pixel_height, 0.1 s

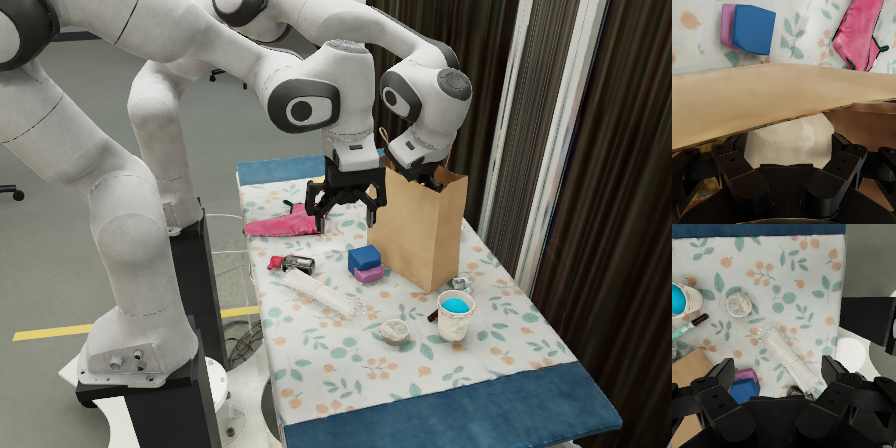R 17 558 849, 0 100 0, -97 0 -24, 85. L 168 626 1100, -14 91 40, -54 -41 74, 76. Camera 818, 0 55 84, 100 0 0

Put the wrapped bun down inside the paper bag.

R346226260500500500501 L409190193500500501509
